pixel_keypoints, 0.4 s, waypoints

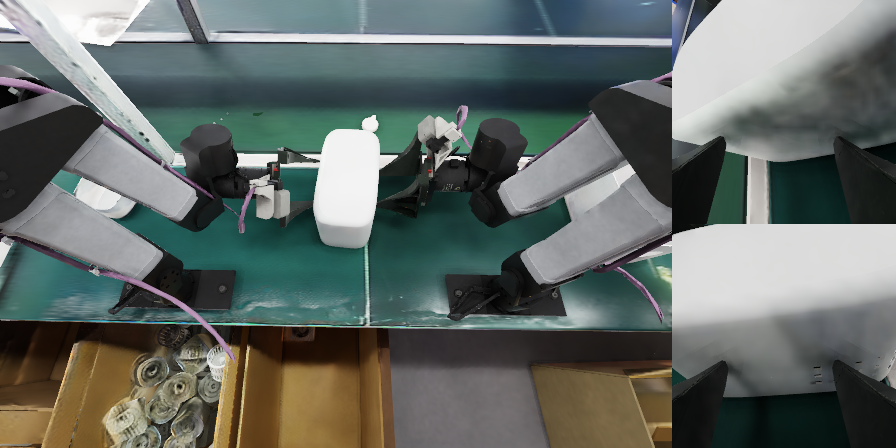R 93 -75 559, -99 -5 16, 13 -84 52, 79. L -43 -83 563, 98 2 19, -8 94 32, 81. Camera 567, -1 -39 -92

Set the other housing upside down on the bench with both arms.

R605449515543481509543421515 L423437511481482497486412502
